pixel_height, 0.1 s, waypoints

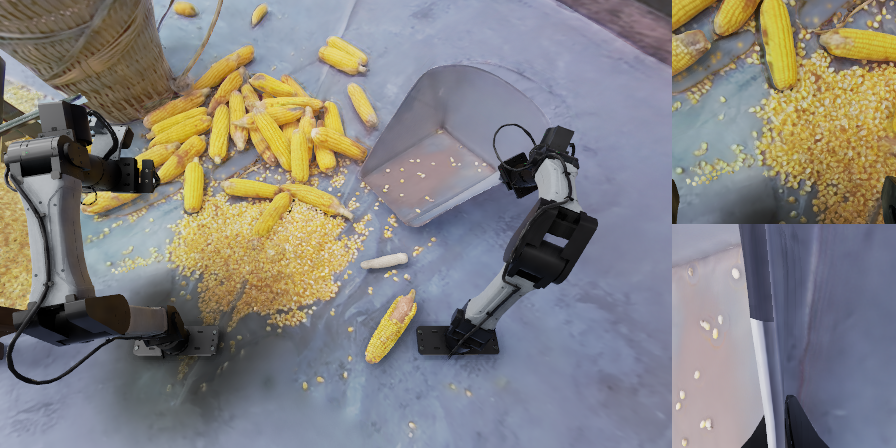R 475 827 579, -4 86 50, 48 46 -75, 3. L -425 650 443, 0 89 46, 100 0 0, 98. Camera 972, 1 89 46, 100 -1 0

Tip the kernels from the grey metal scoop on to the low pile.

R507171176510498500497
